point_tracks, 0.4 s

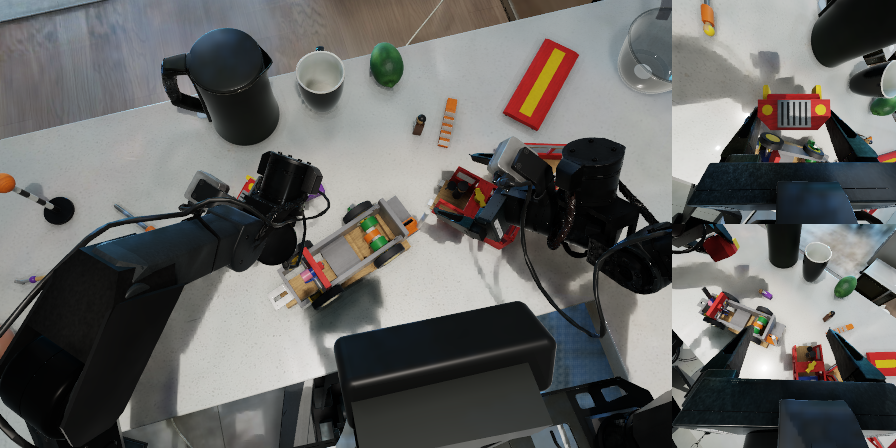R 178 -52 638, -67 -31 68, 58 -78 22, 94. L -133 -29 703, -29 -24 93, 52 -85 -7, 75. Camera 816, 0 -27 -96
0: (545.4, 211.4, 0.557)
1: (440.6, 218.4, 0.625)
2: (482.7, 156.7, 0.651)
10: (260.7, 224.4, 0.591)
11: (266.0, 179.1, 0.699)
12: (235.1, 231.6, 0.706)

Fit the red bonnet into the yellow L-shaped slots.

0: (545.4, 211.3, 0.557)
1: (440.7, 218.5, 0.625)
2: (482.6, 156.8, 0.651)
10: (241.9, 244.4, 0.541)
11: (253.5, 205.3, 0.653)
12: (243.4, 240.4, 0.662)
